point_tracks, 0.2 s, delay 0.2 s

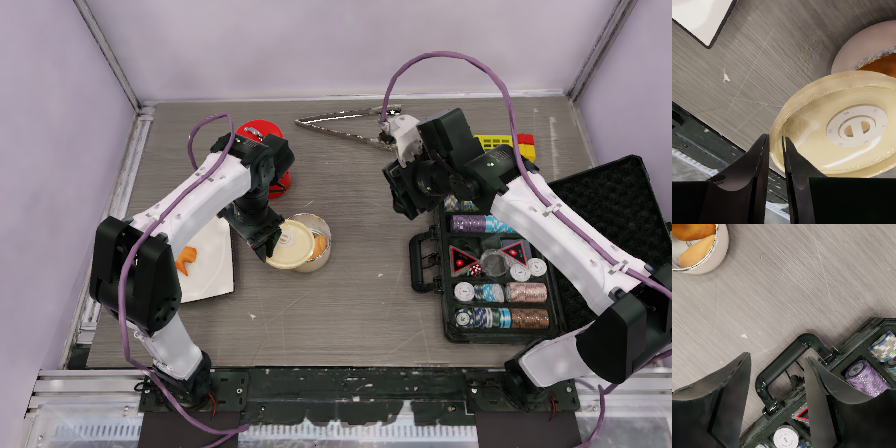R 127 -48 865, -43 -2 90, 73 -60 33, 39. L -143 53 920, -17 52 84, 70 -54 47, 9. Camera 943, -3 -50 -86
0: (448.5, 195.8, 0.757)
1: (394.9, 207.4, 0.856)
2: (417.0, 188.4, 0.875)
10: (264.3, 218.6, 0.819)
11: (267.6, 247.1, 0.927)
12: (256.1, 255.6, 0.913)

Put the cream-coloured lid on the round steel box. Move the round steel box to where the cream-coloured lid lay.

0: (448.5, 196.0, 0.757)
1: (394.7, 207.6, 0.856)
2: (417.1, 188.2, 0.875)
10: (276.8, 216.0, 0.851)
11: (277.7, 244.2, 0.957)
12: (270.1, 250.0, 0.948)
